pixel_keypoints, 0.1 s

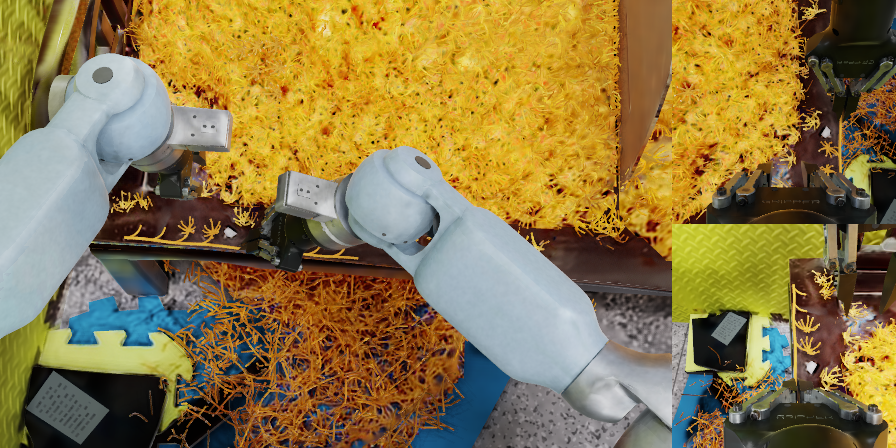R -111 28 1326, -57 19 80, 9 -95 29, 4. L -161 -56 1288, 13 17 98, -8 98 -16, 32. Camera 1286, 0 -29 -96

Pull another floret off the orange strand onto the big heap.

R463507500408545500411524499 L331417504354493501360425505
